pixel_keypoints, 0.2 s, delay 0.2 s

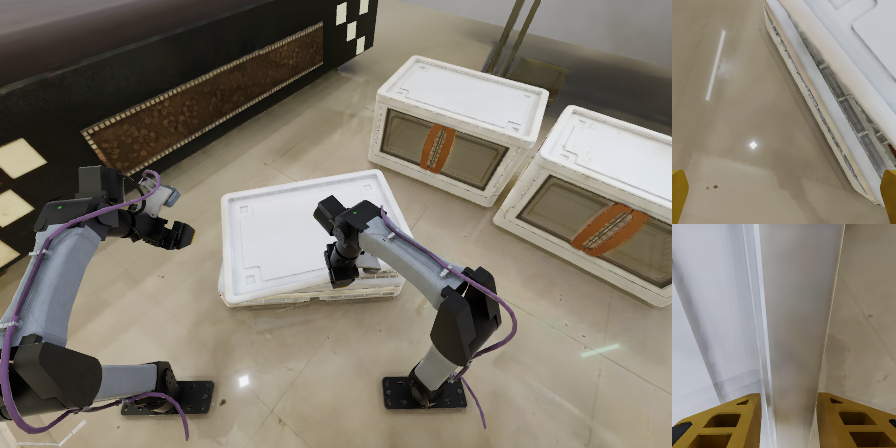R -2 133 745, -21 60 78, 25 80 -55, 24. L -398 9 718, 21 7 97, 93 30 -22, 93. Camera 831, 3 -62 -79

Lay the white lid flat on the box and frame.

R509541502498572494499583511 L295501500358517499320494501
